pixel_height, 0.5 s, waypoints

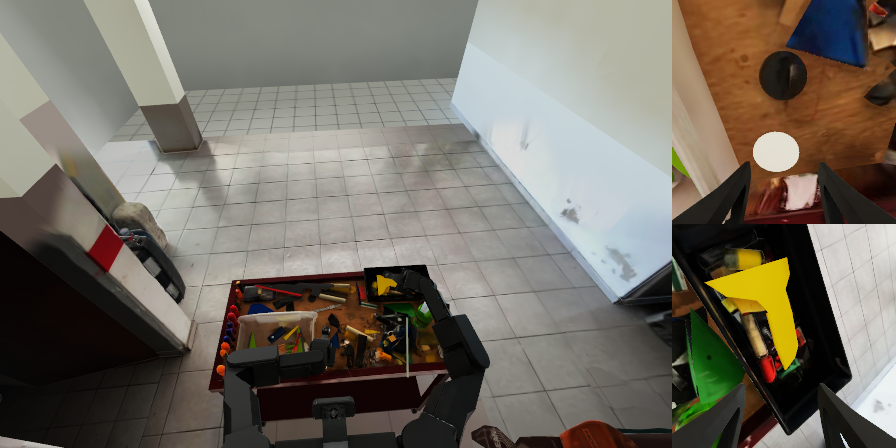R 270 1078 682, -2 85 53, 35 -49 80, 52. L -78 1222 405, 1 100 6, 99 0 -13, 49. Camera 1264, -2 72 70, 100 2 0

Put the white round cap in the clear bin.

R403282186500500500501 L322363019499498500501
